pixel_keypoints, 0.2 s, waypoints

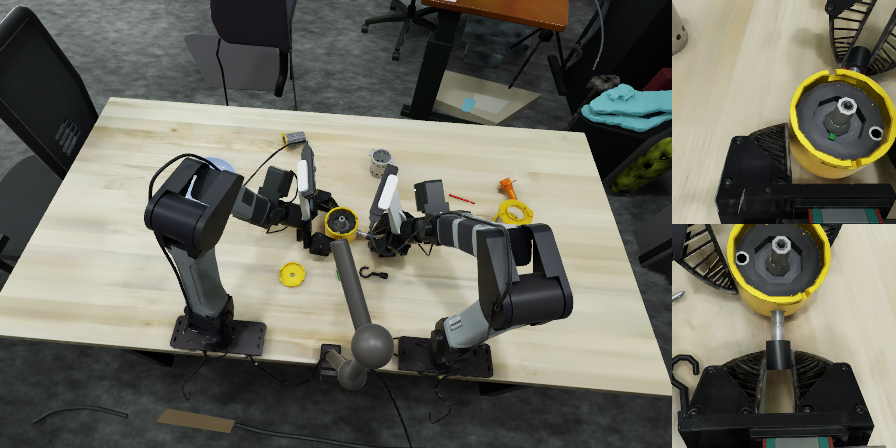R 92 32 932, -61 12 78, 33 -86 39, 22. L 10 6 942, 86 20 48, 7 87 -50, 84. Camera 846, 2 -50 -87

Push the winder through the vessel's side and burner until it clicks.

R571511500533527502536509498 L462489500505529502502480498
